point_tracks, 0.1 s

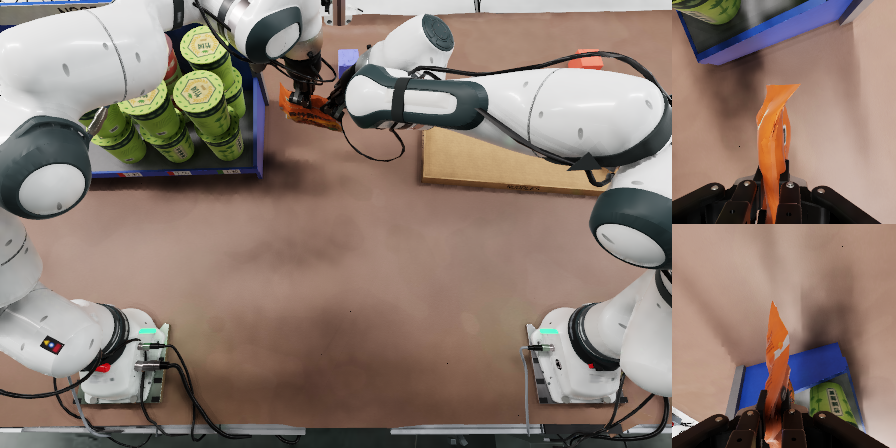R -22 -272 963, -53 11 84, -33 89 -32, 15. L -65 -285 971, 2 35 94, 33 -89 32, 15. Camera 1034, -1 -35 -94
0: (356.0, 86.2, 0.862)
1: (329.1, 100.2, 0.969)
2: (323.9, 112.3, 0.958)
10: (303.4, 65.1, 0.858)
11: (310.7, 95.5, 0.976)
12: (305.4, 107.4, 0.965)

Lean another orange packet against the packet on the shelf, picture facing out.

0: (355.3, 86.7, 0.861)
1: (331.0, 94.7, 0.974)
2: (320.6, 119.0, 0.951)
10: (303.0, 64.0, 0.858)
11: (309.2, 97.0, 0.974)
12: (306.2, 103.8, 0.967)
